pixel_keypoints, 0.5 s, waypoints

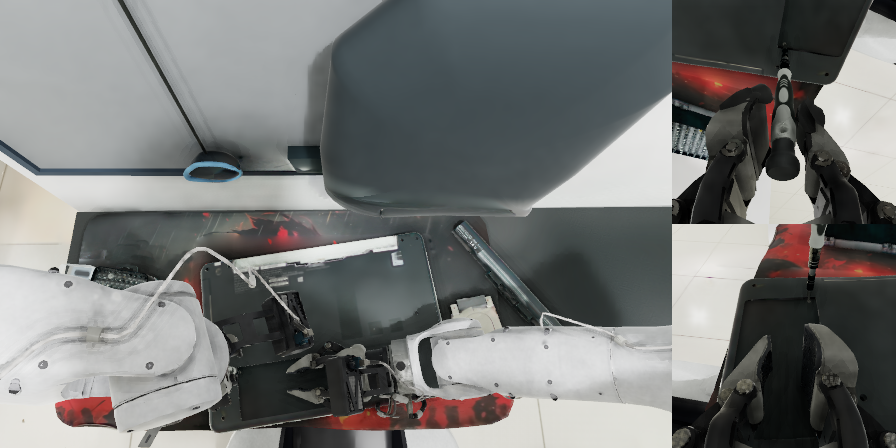R -63 231 671, -98 17 11, -13 -94 32, 21. L -146 187 590, -2 35 94, 34 88 -32, 16. Camera 760, -1 -33 -94

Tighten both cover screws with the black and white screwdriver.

R539720503461760504457712506 L365708500390728504387704496
